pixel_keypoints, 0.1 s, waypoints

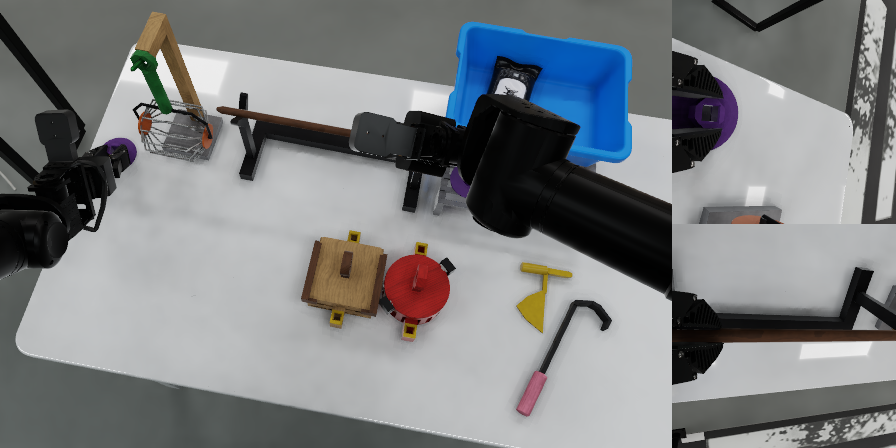R 80 -134 862, -32 -19 93, 18 -97 -14, 13. L -415 -136 1007, -3 -46 89, 100 -3 1, 26. Camera 896, 0 -39 -92

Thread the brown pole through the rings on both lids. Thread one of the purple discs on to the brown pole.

R587370476551376479553358481 L249415476282380479265381479
